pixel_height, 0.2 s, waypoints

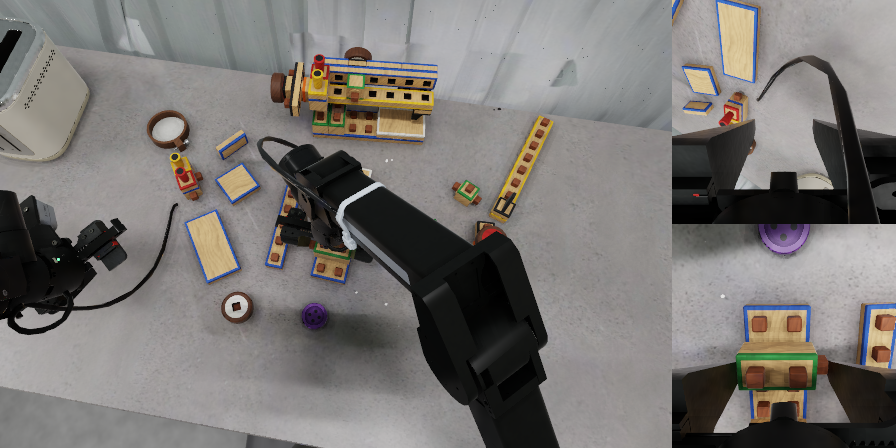R -7 704 238, 0 100 2, -97 0 24, 74. L -319 578 173, 5 91 40, -80 28 -54, 50. Camera 757, 0 93 37, 100 0 0

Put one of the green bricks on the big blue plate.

R331248049500500500460 L105262179500500500501
